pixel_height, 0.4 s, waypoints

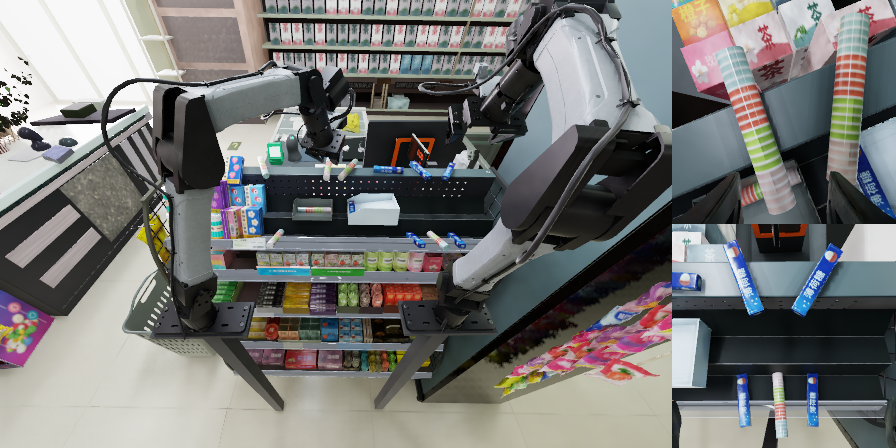R 308 248 525, 0 88 48, 100 0 0, 98. L -15 356 616, 18 89 41, 92 -1 -38, 42. Camera 559, 1 71 71, 100 -1 0

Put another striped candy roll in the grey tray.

R471139311 L326154215494463503501
